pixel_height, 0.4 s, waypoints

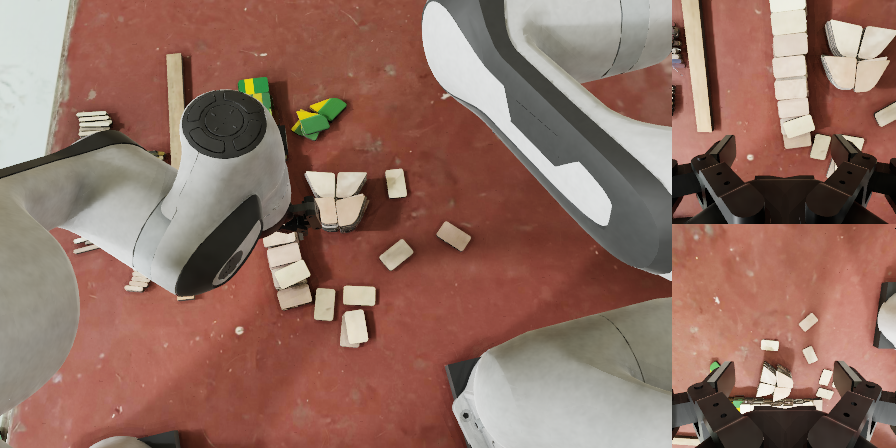R 171 650 366, 1 100 -3, 24 -3 -97, 85. L -92 814 246, 0 100 0, 99 0 13, 85. Camera 966, 0 95 31, 100 0 0

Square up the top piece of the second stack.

L288259121500476500500
